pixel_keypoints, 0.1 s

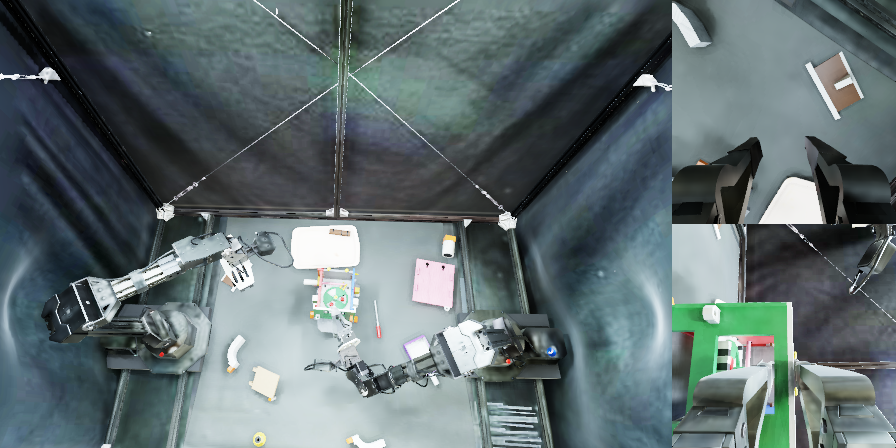R -6 242 1120, -44 -81 38, 3 -44 -90, 15. L -267 144 1120, 1 43 90, -49 -78 38, 33. Camera 1254, 2 -44 -90

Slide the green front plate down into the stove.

R517688500498630494498627506 L396555509400565509409593506
